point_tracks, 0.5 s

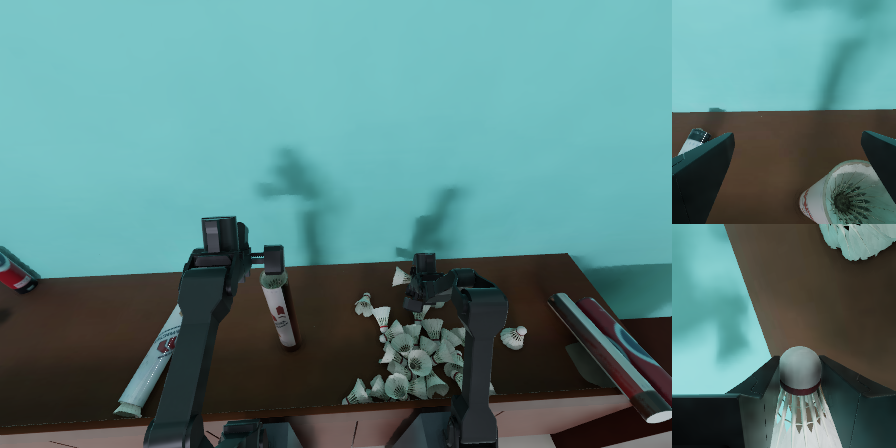R 272 199 1036, 2 7 100, -24 97 -6, 25. L -208 72 687, -6 -10 99, 100 -4 6, 86. Camera 983, -1 -70 -71
0: (421.8, 285.1, 0.916)
1: (414.1, 274.1, 1.037)
2: (411.3, 286.5, 1.035)
10: (232.8, 267.5, 0.568)
11: (270.3, 253.9, 0.690)
12: (224.5, 255.8, 0.684)

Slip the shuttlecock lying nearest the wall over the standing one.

0: (426.5, 286.0, 0.900)
1: (418.4, 270.6, 1.018)
2: (419.5, 282.8, 1.020)
10: (232.8, 267.6, 0.568)
11: (270.3, 253.9, 0.690)
12: (224.5, 255.8, 0.684)
